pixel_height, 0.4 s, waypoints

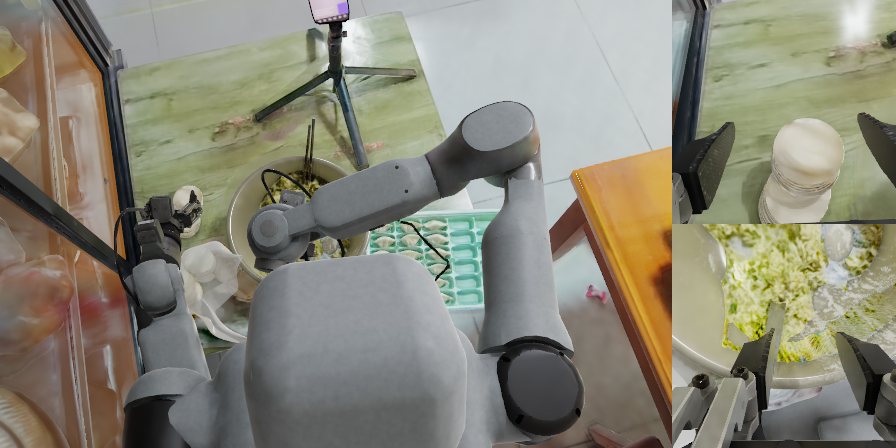R -95 1123 338, 2 99 15, 99 0 -15, 43. L -368 1168 490, -11 57 81, 99 0 14, 77. Camera 1300, -1 94 34, 100 1 0

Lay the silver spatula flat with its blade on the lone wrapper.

R281267144499514501499 L175195133500500500501
